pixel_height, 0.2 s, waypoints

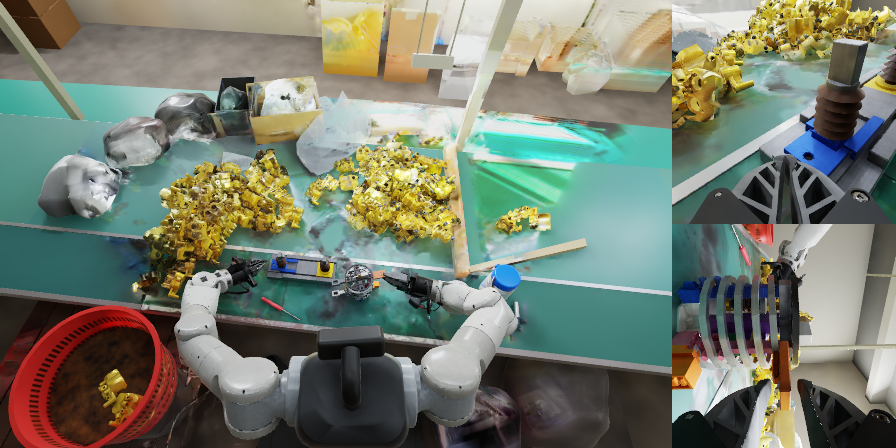R 177 1207 560, -95 0 31, 0 -100 1, 23. L -286 1260 639, 71 40 58, 63 0 -77, 0. Camera 1310, -1 84 54, 100 1 0

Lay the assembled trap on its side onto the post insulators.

R385275105500501501499 L264263050500500500500
